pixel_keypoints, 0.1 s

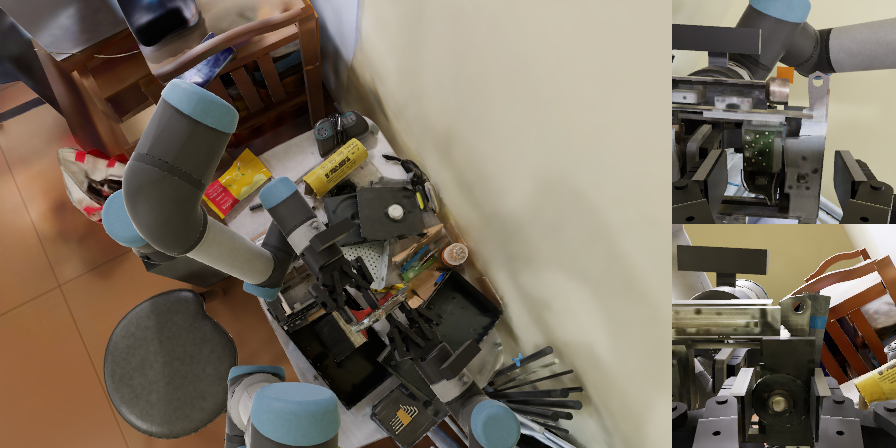R 117 168 1057, -60 -78 15, 69 -42 59, 28. L 48 164 1020, 58 80 -16, -68 37 -63, 55. Camera 1318, 0 -19 -98

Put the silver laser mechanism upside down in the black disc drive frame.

R597700500555631508562622492 L491555498513646497540616500
